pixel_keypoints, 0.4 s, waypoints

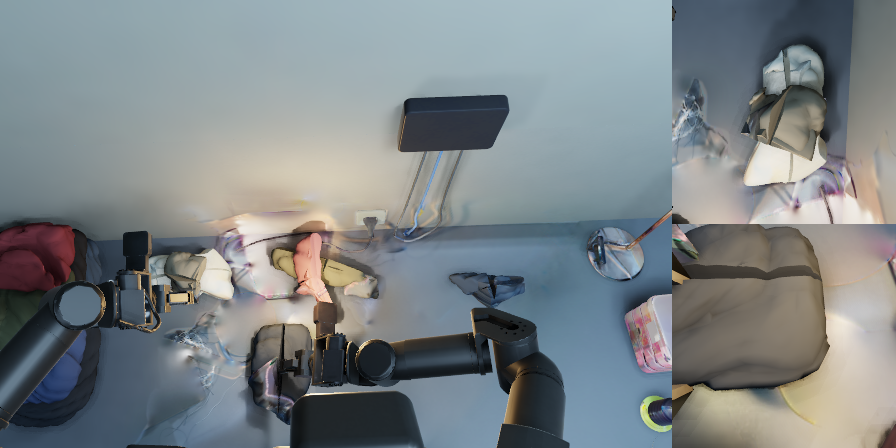R -90 335 1278, -43 32 84, 90 19 39, 65. L -366 163 1162, -3 16 99, 100 -8 4, 107. Camera 1328, 0 -41 -91

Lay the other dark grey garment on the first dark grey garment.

R475691399442699413462702402 L310613500358611500297619500
